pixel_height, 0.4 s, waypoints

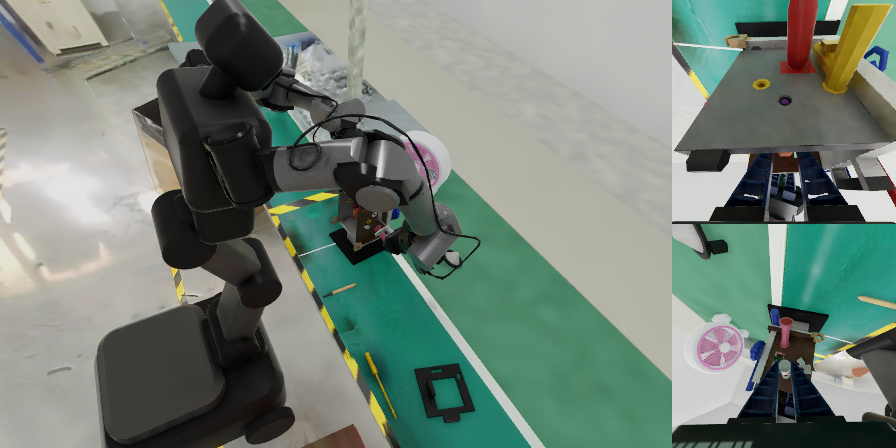R 176 902 820, -18 69 70, -83 27 -49, 15. L 108 896 929, 27 88 -40, 85 -2 53, 27. Camera 1081, 1 73 69, 100 -1 0

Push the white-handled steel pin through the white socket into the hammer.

R392232180501500500485 L367205185500500500473
